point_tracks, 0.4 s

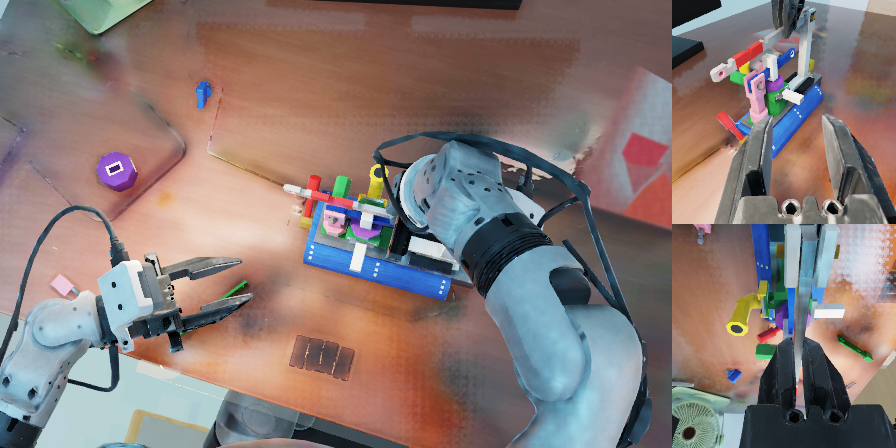R 65 -8 832, -21 16 96, -27 94 -21, 6. L -97 56 815, 94 -27 22, 33 91 -27, 32. Camera 961, 0 -23 -97
0: (441.5, 193.0, 0.716)
1: (404.3, 204.1, 0.835)
2: (397.7, 228.6, 0.829)
10: (113.5, 317.9, 0.788)
11: (244.1, 306.3, 0.808)
12: (228.2, 256.6, 0.821)

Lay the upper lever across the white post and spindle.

0: (431.8, 190.1, 0.722)
1: (405.6, 208.0, 0.841)
2: (400.4, 226.6, 0.837)
10: (113.5, 317.7, 0.788)
11: (244.0, 306.4, 0.808)
12: (228.2, 256.5, 0.822)
